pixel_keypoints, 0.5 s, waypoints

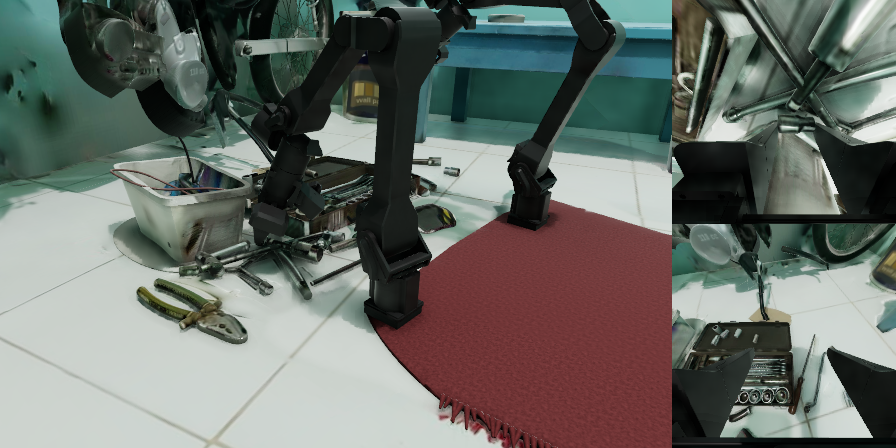R 142 -355 1107, -57 40 72, 67 -28 68, 86. L -139 14 882, -40 79 46, -1 49 -87, 36. Camera 409, 0 -92 -40

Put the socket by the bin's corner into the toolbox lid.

R597220500547275500573271500 L464406482439493501440486466
